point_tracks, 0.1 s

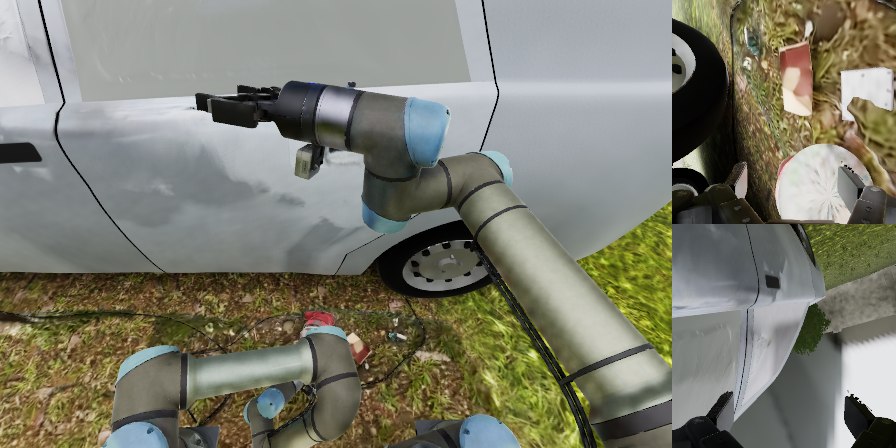R -171 -187 462, -93 -26 27, -37 46 -81, 88. L -62 501 1228, 47 -17 87, -49 76 42, 75. Camera 1409, 2 -65 -76
0: (291.9, 110.1, 0.430)
1: (241.5, 92.2, 0.506)
2: (192.2, 101.8, 0.418)
10: (302.8, 369.9, 1.124)
11: (314.5, 359.5, 1.248)
12: (326.0, 345.0, 1.209)

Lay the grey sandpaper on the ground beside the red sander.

0: (291.9, 110.2, 0.430)
1: (241.4, 92.4, 0.506)
2: (192.3, 101.8, 0.419)
10: (302.2, 369.6, 1.111)
11: (313.3, 360.1, 1.237)
12: (326.4, 343.4, 1.192)
